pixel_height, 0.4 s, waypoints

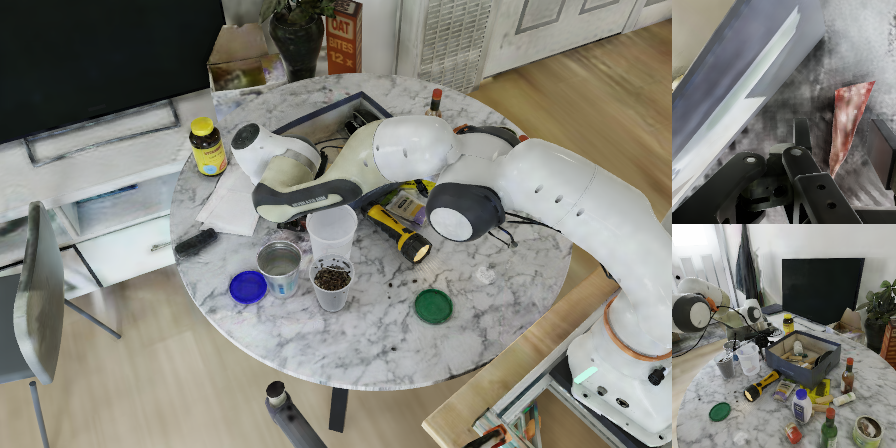R -84 1073 839, 28 95 11, -25 19 -95, 38. Camera 1091, 0 79 61, 100 0 0

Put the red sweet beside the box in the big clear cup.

R301222015500501502462
